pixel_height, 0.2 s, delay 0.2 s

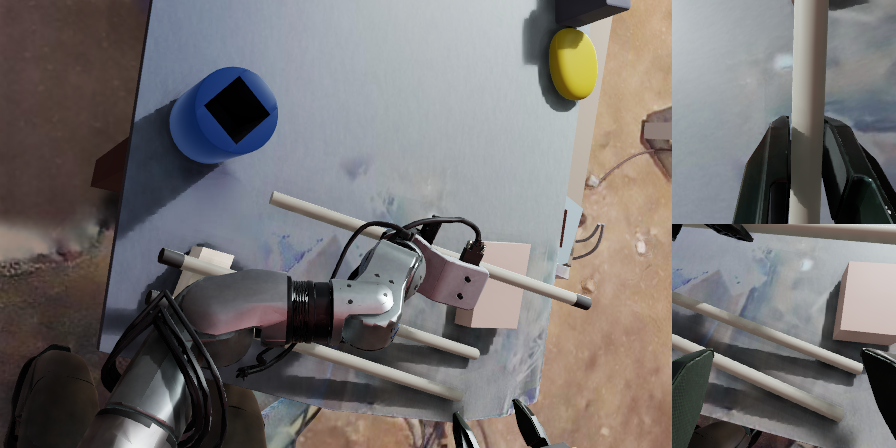R 510 636 -210, -6 58 82, 100 4 4, 82. L 452 703 -14, 65 75 14, -23 36 -90, 15. Camera 789, 44 90 1, 90 -44 0

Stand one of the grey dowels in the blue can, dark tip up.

R489415153 L426237188496484454485
